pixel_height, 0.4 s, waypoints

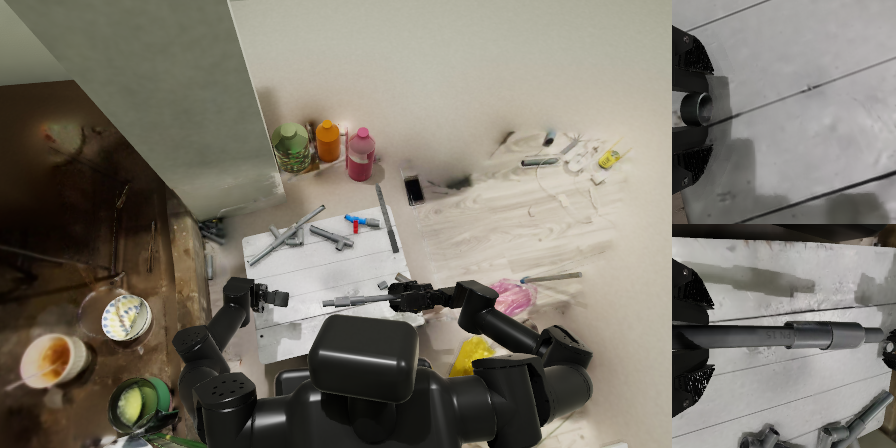R 169 1367 275, -60 79 15, -9 -25 96, 20. L -291 1493 296, 2 99 12, -13 12 -98, 27. Camera 1509, -1 93 37, 100 1 0

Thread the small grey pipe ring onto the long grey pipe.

R392297142500500500480 L267298043514499502473
